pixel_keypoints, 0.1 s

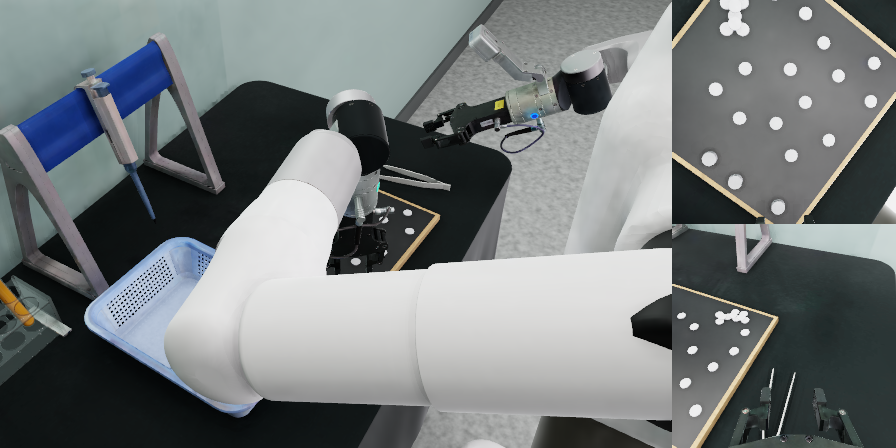R 163 -154 1101, -87 23 44, 18 -67 72, 39. L 24 58 914, 0 64 77, 100 -7 6, 36. Camera 733, 0 -73 -68

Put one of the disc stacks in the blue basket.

R665332500594379502597351498 L517482504532563503496567503
